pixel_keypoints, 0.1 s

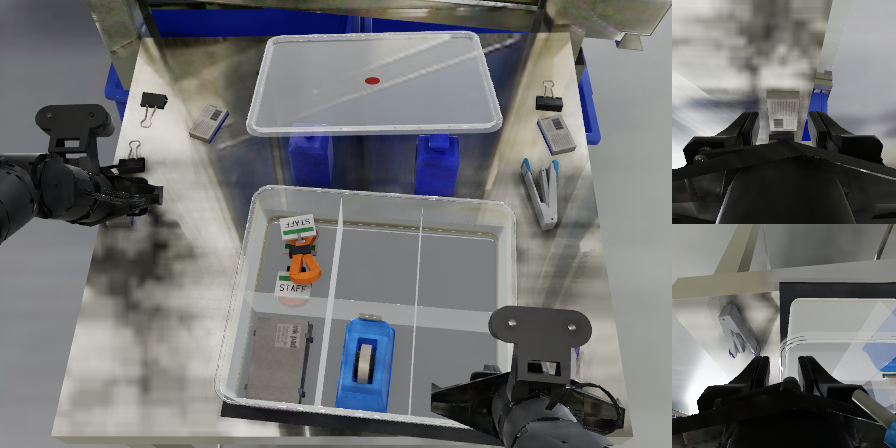R 171 149 639, 10 -9 99, -99 -7 9, 27. L -268 -28 815, 5 3 100, -100 2 5, 49. Camera 705, -5 -49 -87

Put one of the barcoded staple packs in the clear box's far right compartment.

R702805500700736501654729500 L241457507258471506309469506
